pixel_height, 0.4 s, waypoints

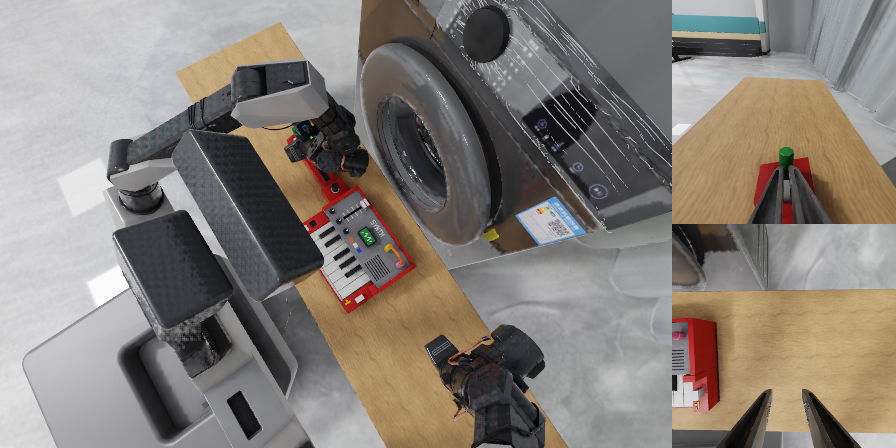R 199 673 -117, 0 100 0, 52 0 -85, 23. L -94 764 414, -41 65 63, 83 -2 56, 0. Camera 1167, 0 97 23, 100 0 0

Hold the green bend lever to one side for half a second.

R440364493500500500499 L304142404500500500500
